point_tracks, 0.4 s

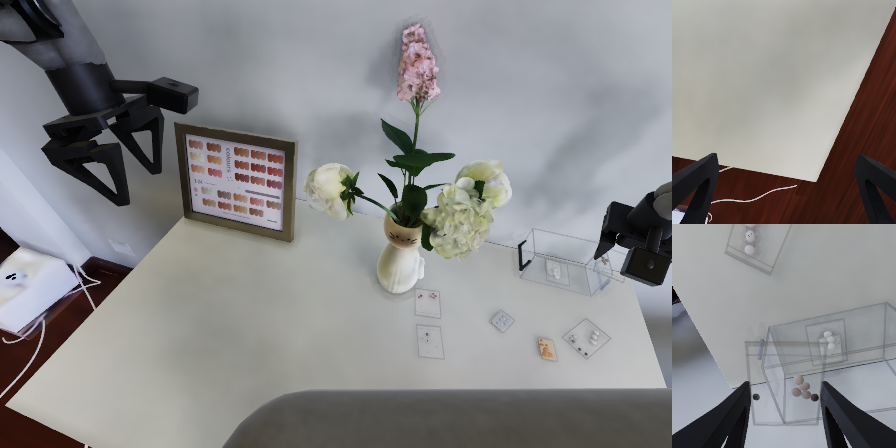R 481 61 573, 6 65 76, -83 -38 39, 44. L -251 -56 420, 15 83 54, 2 55 -84, 86. Base. Camera 574, 0 -70 -72
0: (662.0, 211.9, 0.482)
1: (636.7, 267.2, 0.560)
2: (593.1, 251.4, 0.586)
10: (84.1, 79.6, 0.355)
11: (115.3, 200.5, 0.376)
12: (155.9, 163.7, 0.465)
base: (0.000, 0.000, 0.000)

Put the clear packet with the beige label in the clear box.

0: (619.1, 190.3, 0.529)
1: (596.2, 239.2, 0.615)
2: (565.1, 232.9, 0.628)
10: (84.4, 79.8, 0.355)
11: (115.5, 200.7, 0.376)
12: (156.1, 163.7, 0.465)
base: (0.000, 0.000, 0.003)
